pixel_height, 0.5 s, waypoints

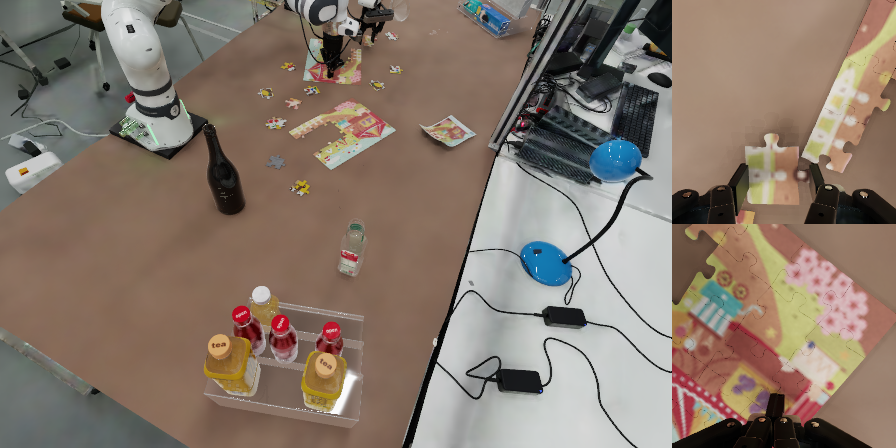R 30 853 1310, -1 100 1, 59 1 -81, 0. L 184 836 1545, -2 100 4, -94 0 -35, 54. Camera 873, 5 82 56, 100 -6 0

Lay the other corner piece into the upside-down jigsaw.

R331076010500500500501 L356039032496548499460
